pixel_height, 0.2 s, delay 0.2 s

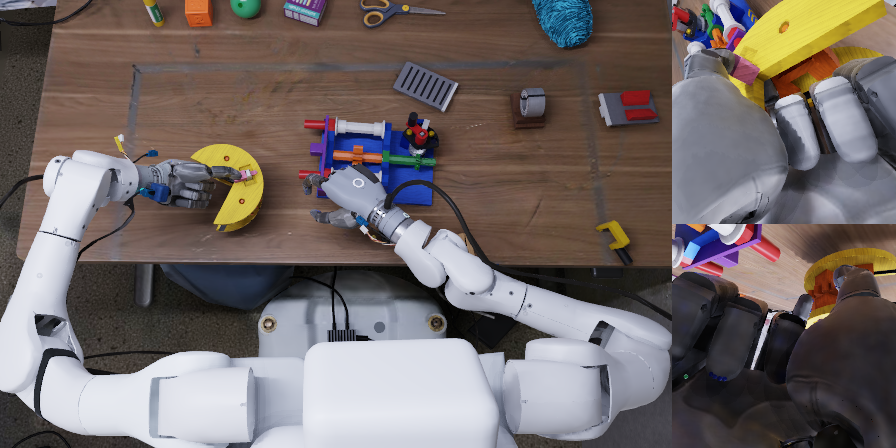R -45 1144 395, -50 85 13, 24 28 -93, 29, tips -57 -149 230, -55 -185 229, -25 -142 130, -7 -151 124, 12 -154 121. L -191 1133 440, 98 15 -14, -13 98 12, 28, tips -53 147 226, -54 185 227, -20 146 129, -1 148 123, 18 153 118. Camera 1279, 0 96 29, 100 0 0

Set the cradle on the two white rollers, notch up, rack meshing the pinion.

R302236107517510504502i500501500 L246177145523506524472
